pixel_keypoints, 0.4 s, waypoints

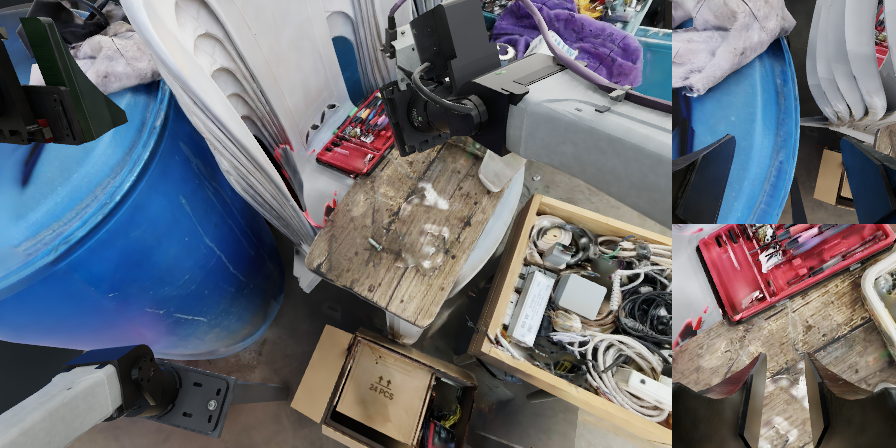R 113 -141 549, -22 -25 94, 91 -41 10, 31. L -285 -127 380, 21 -48 85, 98 12 -18, 87. Camera 558, -10 -44 -89

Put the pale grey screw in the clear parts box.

R588521470526510459552478471 L130371499287334499206325499
